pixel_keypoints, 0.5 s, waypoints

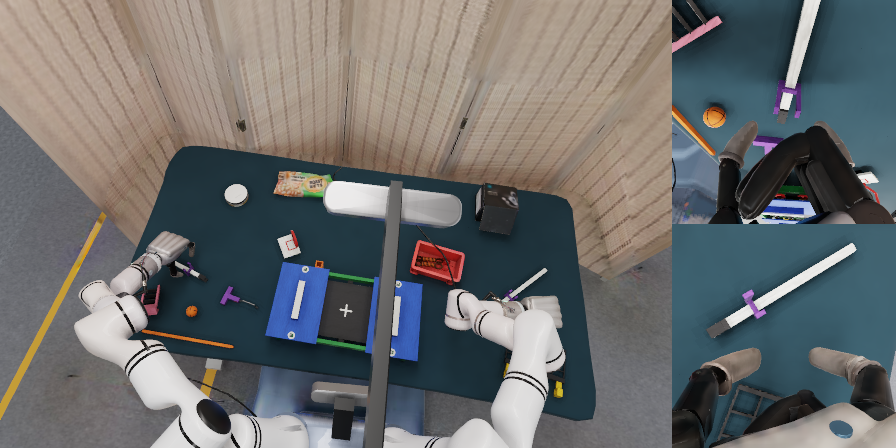R 540 221 1135, 19 13 97, 98 -13 -17, 37, tips 13 93 123, 5 127 152, -8 77 94, -25 82 78, -43 75 77. L -441 118 1205, 36 60 72, 29 -80 52, 56, tips 23 88 127, 44 135 145, 34 76 79, 51 74 70, 61 80 51. Camera 1205, 2 -46 -89

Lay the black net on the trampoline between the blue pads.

R693710491663706488686720487t500500500i500500500 L323525500357542502343579498t500501499i500500500
